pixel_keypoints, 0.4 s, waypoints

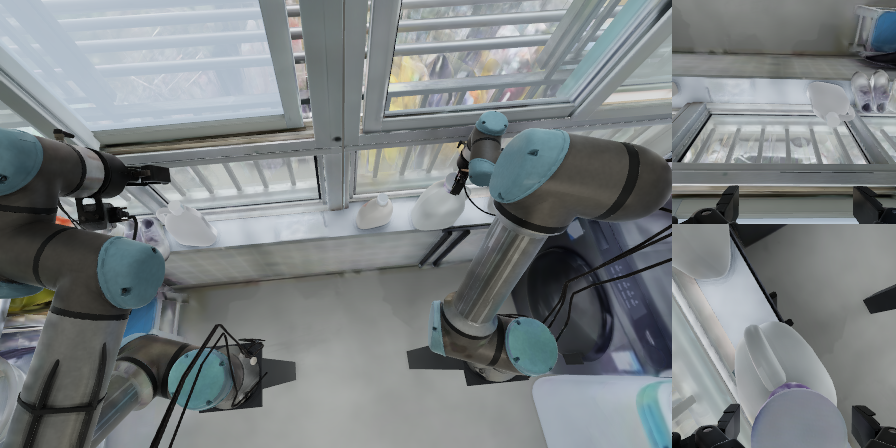R 422 -142 1157, 2 41 91, -43 83 -36, 88. L -386 -86 661, -5 -6 100, -99 10 -4, 88. Camera 1339, -1 -40 -92

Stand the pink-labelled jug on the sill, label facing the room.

R635398442627411448618449447
